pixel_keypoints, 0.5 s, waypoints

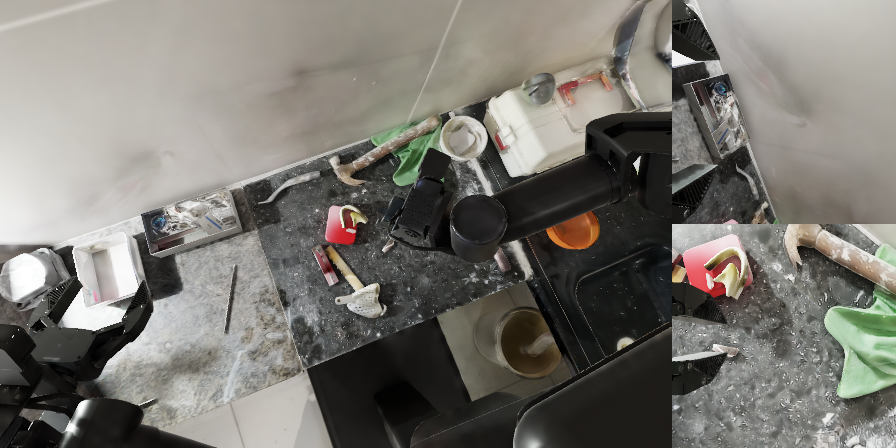R 125 14 836, -6 18 98, 90 44 -3, 30. L -357 85 599, 4 -67 74, 100 7 0, 103. Camera 894, 2 -22 -97

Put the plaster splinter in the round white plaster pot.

R566511496547520497565534494
